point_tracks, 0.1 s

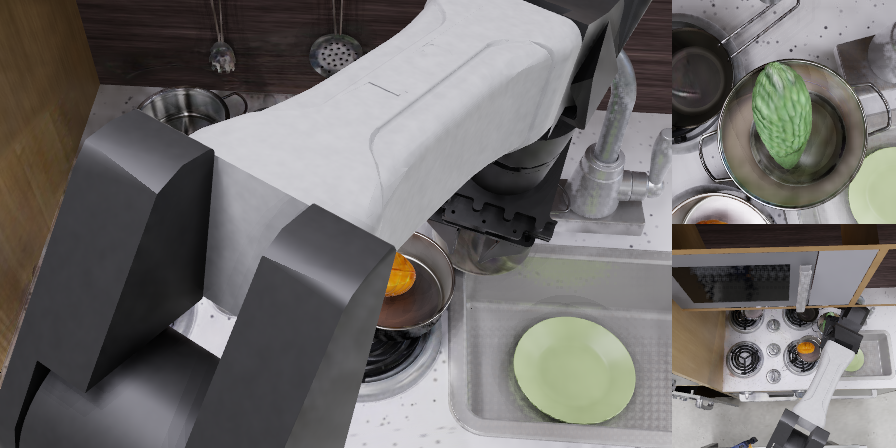R 96 17 635, 3 24 97, 95 30 -10, 19. Camera 607, 0 -61 -80
0: (493.3, 203.2, 0.519)
1: (443.3, 239.1, 0.637)
2: (494.9, 255.6, 0.633)

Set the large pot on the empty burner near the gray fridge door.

0: (474.7, 184.5, 0.499)
1: (466.9, 209.2, 0.619)
2: (516.2, 236.1, 0.608)
